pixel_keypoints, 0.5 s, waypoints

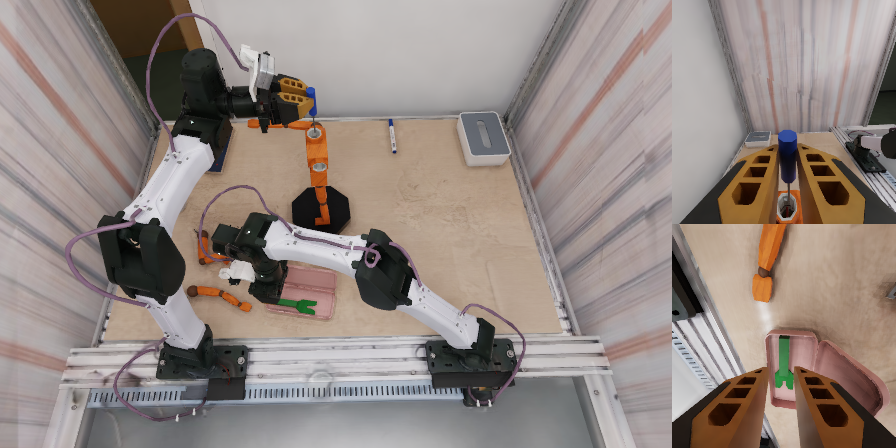R -147 160 914, -1 60 80, 16 -79 59, 24. L -53 -232 717, 100 -6 0, 5 89 -45, 15. Camera 939, 0 -50 -87

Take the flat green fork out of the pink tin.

R432572533436618533439598527 L407319500472319505471307495
